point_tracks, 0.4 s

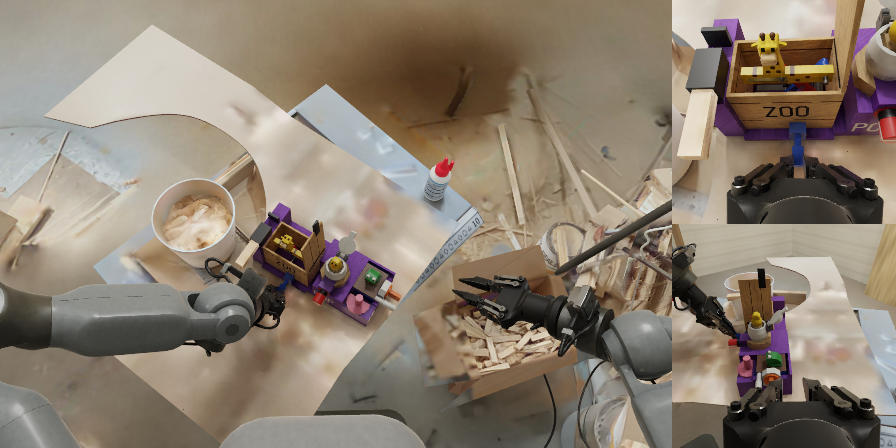R 227 114 980, -70 -18 69, 55 -74 37, 25. L -120 142 1144, 21 -4 98, 85 50 -16, 12. Camera 1113, 1 -44 -90
0: (523.4, 305.5, 0.898)
1: (455.3, 296.8, 0.972)
2: (466.9, 277.2, 0.989)
10: (259.4, 301.2, 1.027)
11: (285.6, 294.8, 1.142)
12: (273.0, 286.8, 1.147)

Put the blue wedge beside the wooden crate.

0: (523.4, 305.5, 0.898)
1: (455.3, 296.7, 0.972)
2: (466.8, 277.3, 0.989)
10: (262.2, 297.0, 1.031)
11: (285.7, 289.7, 1.147)
12: (277.8, 284.8, 1.150)
